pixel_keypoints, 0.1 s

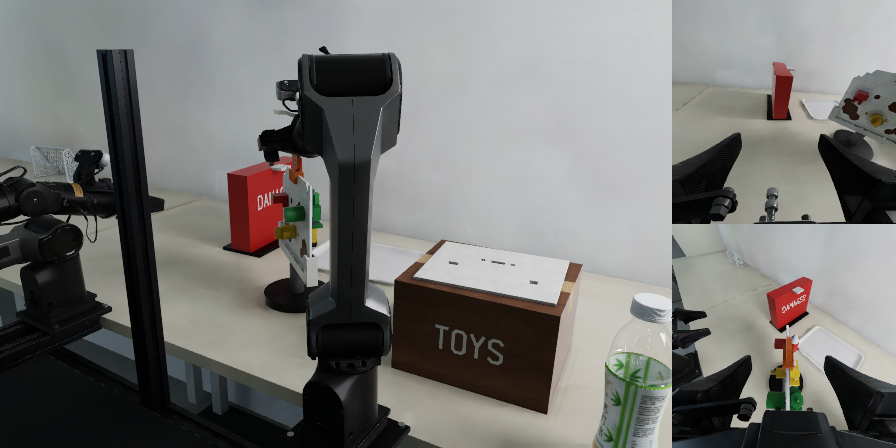R -64 -120 1003, -27 28 92, 95 -10 31, 99. L -382 -43 1110, 58 0 81, 81 11 -58, 100. Camera 491, 0 -95 -31

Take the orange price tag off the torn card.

R477357511441402517483398504
